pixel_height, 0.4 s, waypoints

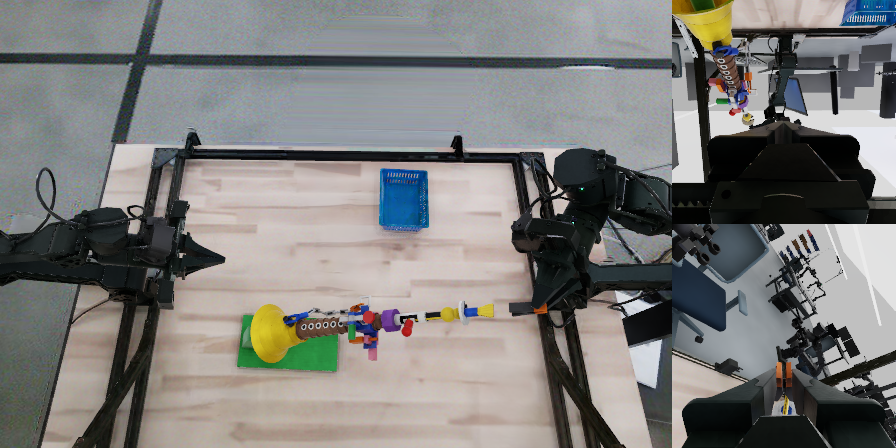R 293 666 179, -53 16 -83, -52 -83 17, 12. L -209 796 294, 97 23 -2, 2 0 100, 0. Camera 1045, 0 91 42, 100 0 0

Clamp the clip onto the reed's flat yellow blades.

R535301382496501497494 L218259249
